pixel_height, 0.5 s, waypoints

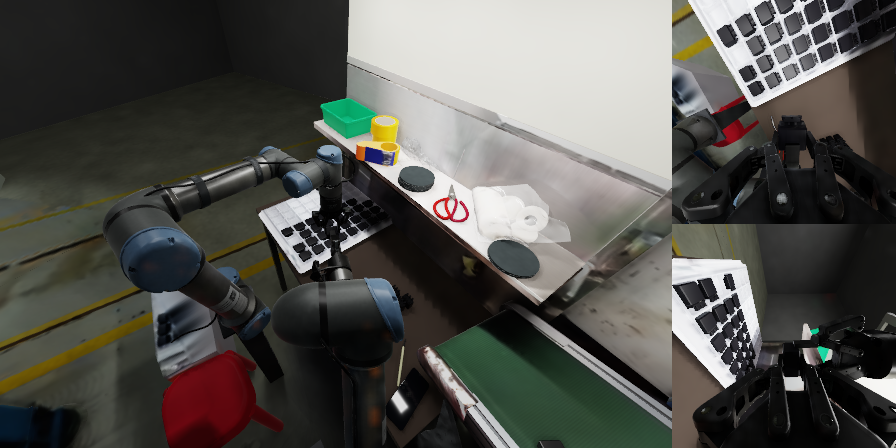R -12 719 645, -17 0 99, 0 -100 0, 25. L -15 704 663, 1 100 -5, 99 0 17, 43. Camera 972, 0 71 70, 100 0 0

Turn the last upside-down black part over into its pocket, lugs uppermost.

R333236253496500522475 L332230268501500500530
